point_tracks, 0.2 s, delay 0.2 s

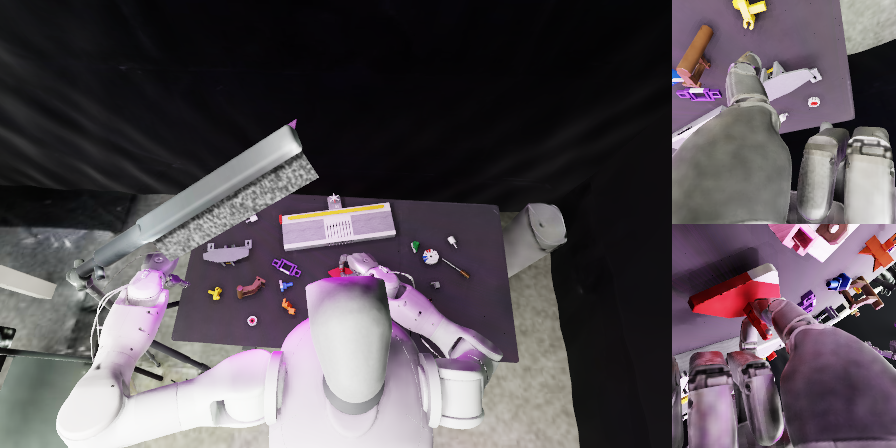R 18 169 1307, -51 33 79, -3 91 -40, 8, tips -39 -87 194, -40 -103 194, -26 -79 97, -5 -80 91, 14 -85 82. L -498 150 1167, -5 34 94, -29 -90 31, 96, tips -56 51 194, -60 165 191, -22 83 95, -3 85 90, 15 90 78. Camera 1301, -1 -40 -91
0: (359.8, 262.6, 1.212)
1: (341.2, 267.1, 1.313)
2: (341.0, 274.7, 1.301)
3: (-0.039, -0.087, 0.194)
4: (-0.040, -0.103, 0.194)
5: (-0.026, -0.079, 0.097)
6: (-0.005, -0.080, 0.091)
7: (0.014, -0.085, 0.082)
10: (166.3, 261.6, 1.054)
11: (177.9, 253.9, 1.185)
12: (183.8, 288.0, 1.149)
13: (-0.056, 0.051, 0.194)
14: (-0.060, 0.165, 0.191)
15: (-0.022, 0.083, 0.095)
16: (-0.003, 0.085, 0.090)
17: (0.015, 0.090, 0.078)

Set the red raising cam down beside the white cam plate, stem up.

0: (360.5, 263.1, 1.216)
1: (341.9, 268.6, 1.316)
2: (341.7, 274.0, 1.308)
10: (166.3, 261.6, 1.054)
11: (178.0, 253.9, 1.185)
12: (183.8, 288.0, 1.149)
